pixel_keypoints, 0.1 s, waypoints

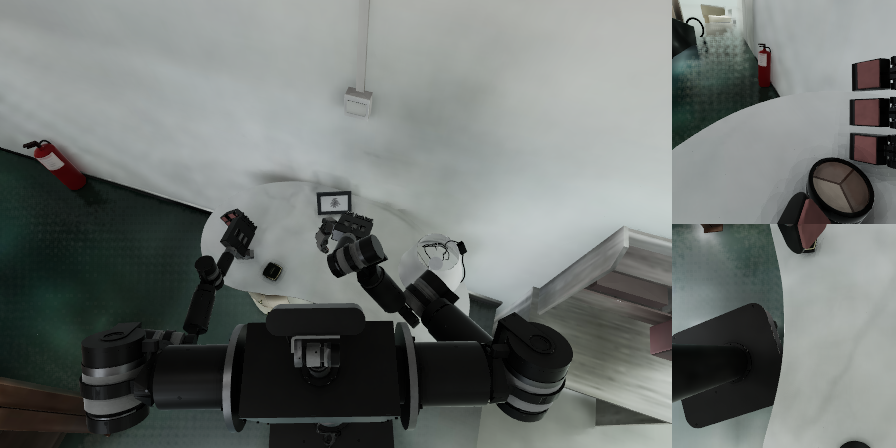R -5 82 1313, -67 -14 73, 69 24 68, 117, tips -35 85 168, 68 209 225, 64 237 201, 63 255 168. L -457 66 1705, 20 22 95, 40 87 -29, 69, tips -24 -98 158, -16 -171 180, -20 -192 155, -21 -209 125. Camera 1552, -1 -48 -88

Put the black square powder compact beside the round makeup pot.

R524546500485530503511542498t501501499i499500500m499500500r499500500 L383512487399536486393505489t500500500i507492506m508491506r507491505
